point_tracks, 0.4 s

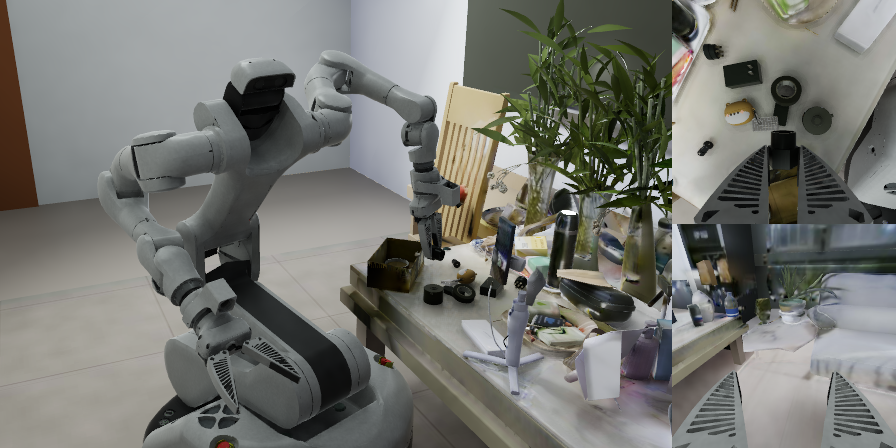R -120 289 1167, 62 59 -52, -74 23 -63, 119. L 272 72 1898, 14 92 37, -62 37 -69, 39. Base. Camera 846, 0 -94 -34
0: (229.0, 343.8, 1.229)
1: (297.7, 376.3, 1.211)
2: (232.5, 407.5, 1.124)
10: (428.7, 210.1, 1.854)
11: (427.2, 253.9, 1.878)
12: (438.1, 245.6, 1.918)
base: (0.000, 0.000, 0.000)

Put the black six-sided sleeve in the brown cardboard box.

0: (229.0, 343.8, 1.229)
1: (297.8, 376.2, 1.210)
2: (232.5, 407.5, 1.124)
10: (413.9, 206.4, 1.884)
11: (413.3, 249.4, 1.909)
12: (421.5, 241.8, 1.949)
